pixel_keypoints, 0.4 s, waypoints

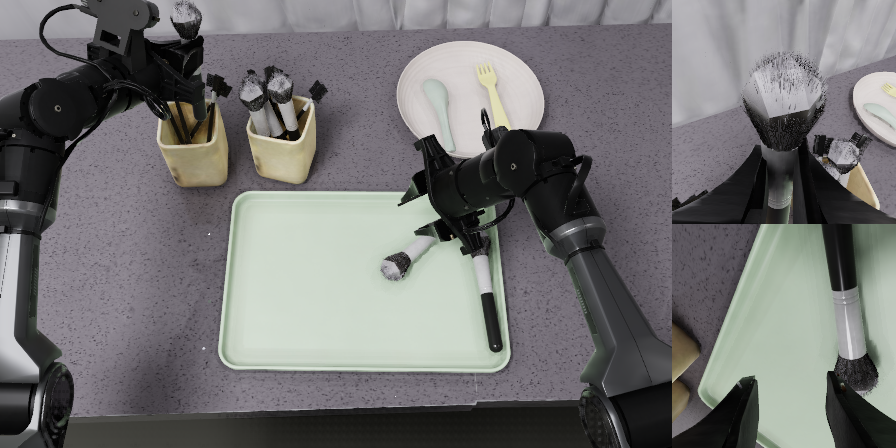R 107 -15 871, -42 21 88, 40 92 -3, 36. L -172 -198 800, 46 -46 76, 87 40 -28, 18. Camera 857, -1 -47 -88

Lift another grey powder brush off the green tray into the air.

R632451539598458550627504545 L274273510343212509328206501
